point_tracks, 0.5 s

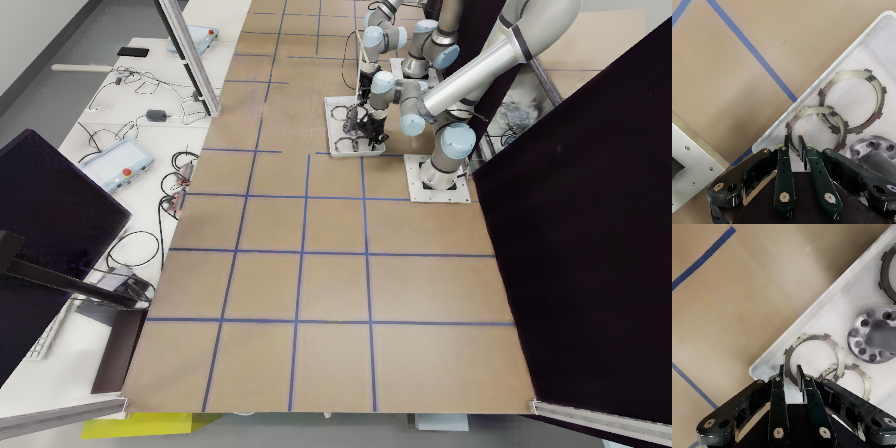R 137 -605 1319, -3 47 88, -63 68 -38, 23. L 162 -355 1187, 0 45 89, -76 -58 29, 18. Camera 914, 3 -47 -88
0: (366.9, 79.3, 1.213)
1: (366.1, 100.1, 1.327)
2: (361.0, 104.4, 1.311)
10: (375.8, 123.5, 1.079)
11: (368.8, 142.6, 1.192)
12: (375.6, 146.7, 1.181)

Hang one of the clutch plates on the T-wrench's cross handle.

0: (367.0, 79.8, 1.216)
1: (366.2, 100.4, 1.331)
2: (361.1, 104.7, 1.315)
10: (377.3, 124.0, 1.083)
11: (369.5, 143.3, 1.194)
12: (376.4, 147.4, 1.184)
